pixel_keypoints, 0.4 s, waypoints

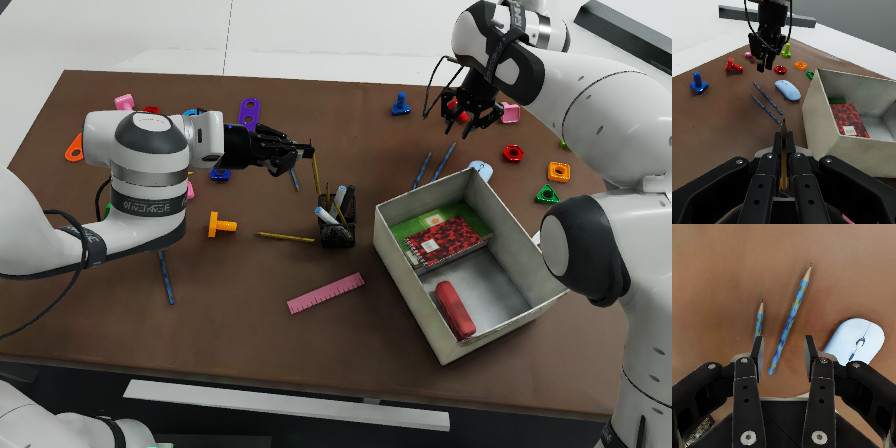R 271 -210 996, -19 57 80, 96 28 3, 38. L -54 -131 798, 87 -3 49, 38 67 -64, 6. Camera 847, -2 -51 -86

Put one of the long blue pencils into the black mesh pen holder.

R628324586604382580623394565 L407387499473397503469388498
